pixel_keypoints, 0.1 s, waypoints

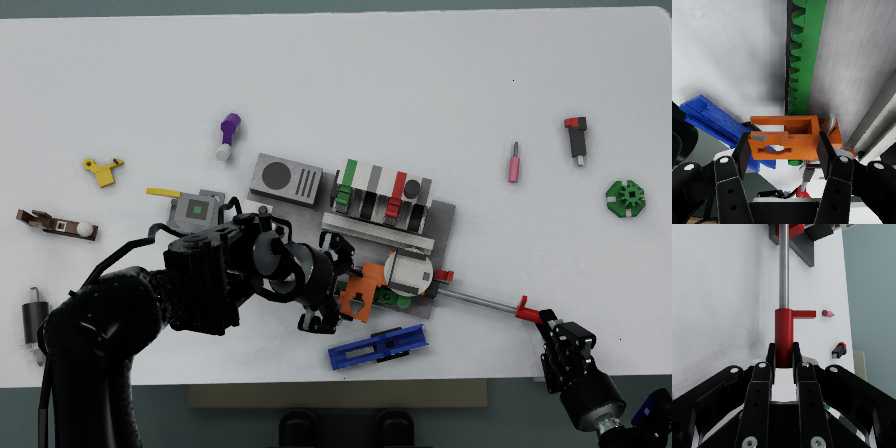R 309 144 1200, -28 -71 65, 14 -70 -70, 18. L 21 104 1189, 49 29 83, 24 -95 19, 62. Camera 1243, 0 -21 -98

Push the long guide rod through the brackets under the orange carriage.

R734742500692647494696635504 L472578500518586497511627503
